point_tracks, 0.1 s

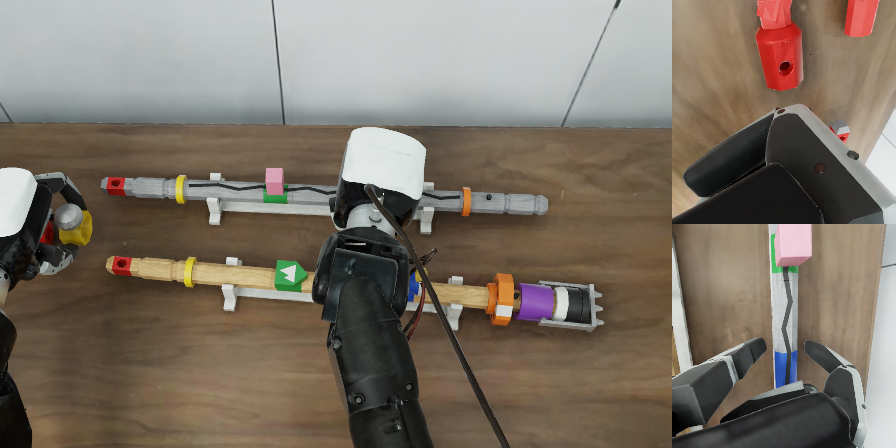R 8 -33 926, -15 31 94, 6 -94 32, 37, tips -5 128 181, -7 183 178, -16 123 109, -30 128 112, -51 130 118. L -287 5 879, 40 24 88, 8 -97 23, 35, tips 48 133 168, 45 187 164, 39 129 100, 54 130 101, 76 130 103. Camera 844, 0 -46 -89
0: (361.1, 155.5, 0.813)
1: (341.6, 219.1, 0.917)
2: (344.5, 173.3, 0.935)
3: (-0.005, 0.128, 0.181)
4: (-0.007, 0.183, 0.178)
5: (-0.016, 0.123, 0.109)
6: (-0.030, 0.128, 0.112)
7: (-0.051, 0.130, 0.118)
10: (-9.6, 198.5, 0.773)
11: (79.3, 204.0, 0.885)
12: (71.3, 252.6, 0.873)
13: (0.048, 0.133, 0.168)
14: (0.045, 0.187, 0.164)
15: (0.039, 0.129, 0.100)
16: (0.054, 0.130, 0.101)
17: (0.076, 0.130, 0.103)

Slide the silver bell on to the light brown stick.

0: (365.5, 148.7, 0.795)
1: (345.9, 217.3, 0.898)
2: (348.9, 164.8, 0.918)
5: (-0.016, 0.124, 0.109)
10: (-11.8, 225.6, 0.767)
11: (73.8, 244.0, 0.877)
12: (70.8, 261.8, 0.872)
13: (0.049, 0.133, 0.169)
